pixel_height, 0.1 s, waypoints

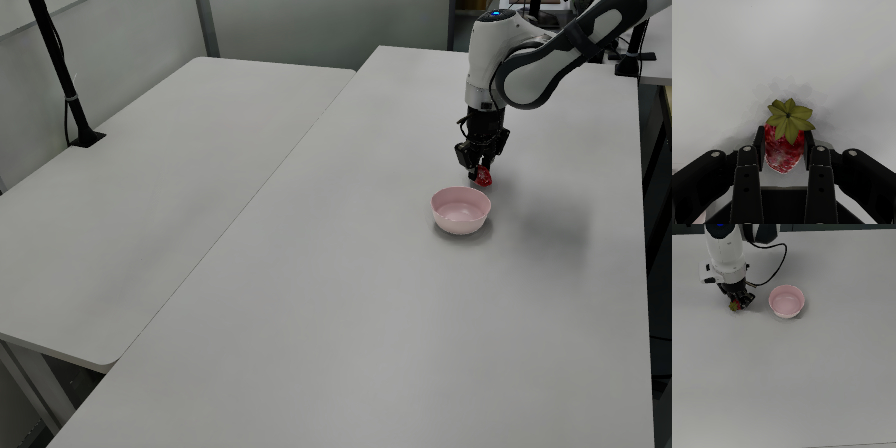R 274 706 1041, 0 100 0, 85 0 53, 35. Camera 727, -4 62 78, 100 6 0

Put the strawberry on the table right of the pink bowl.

R479173020500499500517
